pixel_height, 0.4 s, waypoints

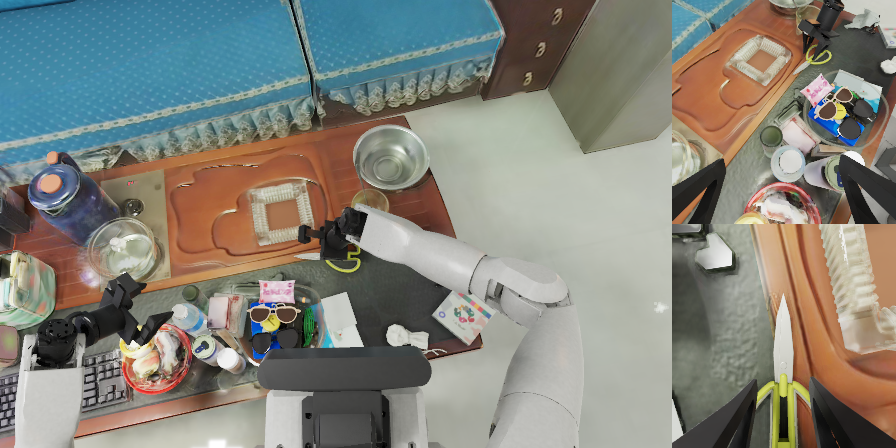R -60 1256 485, -43 90 0, 1 1 100, 42. L -403 987 270, 51 67 53, 72 0 -69, 89. Camera 1307, -2 91 41, 100 2 0

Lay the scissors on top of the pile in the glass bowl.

R319254026501500500501 L155301320500500500499
